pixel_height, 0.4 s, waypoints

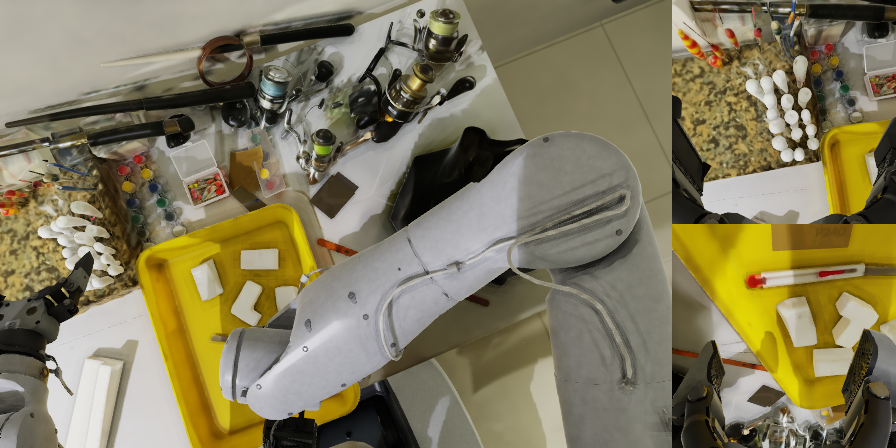R -59 779 -107, -1 100 -7, -100 -1 7, 90. L -382 677 16, -18 58 80, 97 0 22, 121. Camera 907, 1 99 10, 100 -1 0

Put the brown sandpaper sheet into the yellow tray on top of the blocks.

done
